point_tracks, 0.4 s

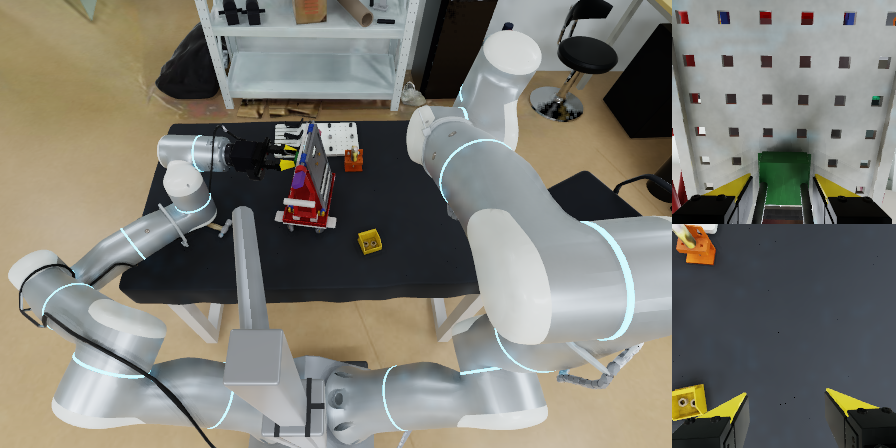R 281 -138 947, -5 39 92, 98 -14 11, 48. L -122 -184 1014, 99 7 -14, 14 -82 55, 38. Camera 965, 2 -55 -84
0: (461.3, 143.2, 0.837)
1: (432.1, 172.6, 0.943)
2: (457.0, 169.2, 0.951)
10: (250.8, 155.5, 1.030)
11: (294.2, 150.1, 1.030)
12: (289.9, 165.2, 0.998)

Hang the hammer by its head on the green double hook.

0: (461.2, 143.1, 0.837)
1: (432.0, 172.5, 0.943)
2: (457.0, 169.1, 0.951)
10: (245.8, 152.6, 1.024)
11: (289.8, 149.0, 1.027)
12: (285.5, 163.4, 0.996)
